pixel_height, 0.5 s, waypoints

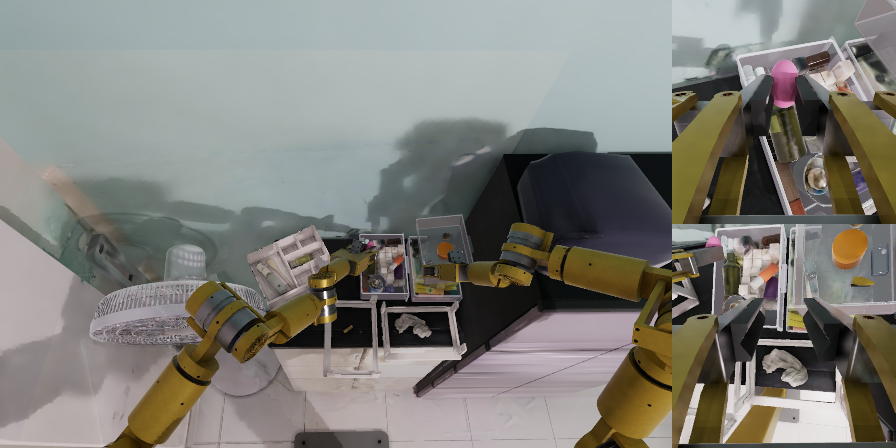R 279 1040 449, -16 90 41, 99 15 5, 34. L 118 1164 577, 38 72 58, 92 -20 -35, 17. Camera 1273, 1 87 50, 100 -1 0

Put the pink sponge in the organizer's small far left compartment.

R433271233500500500501 L367247119501500501498
